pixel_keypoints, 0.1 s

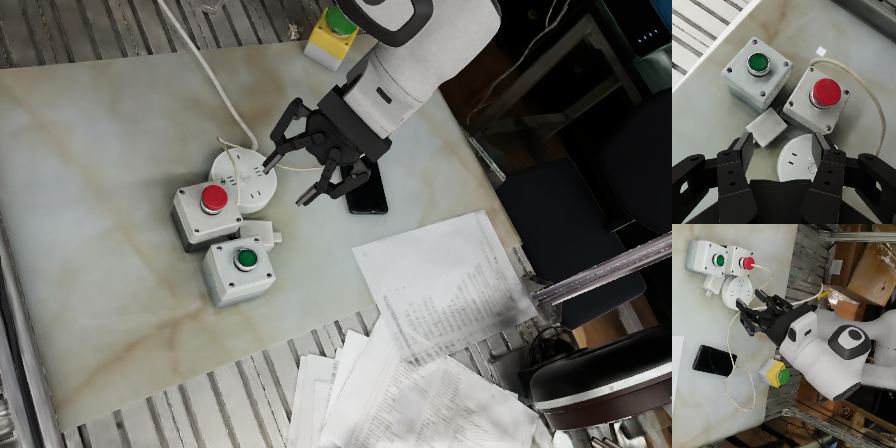R -62 -59 748, -68 57 46, -71 -68 -19, 52. Camera 749, 39 -42 -82

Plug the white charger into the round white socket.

R526369528473478507442419516
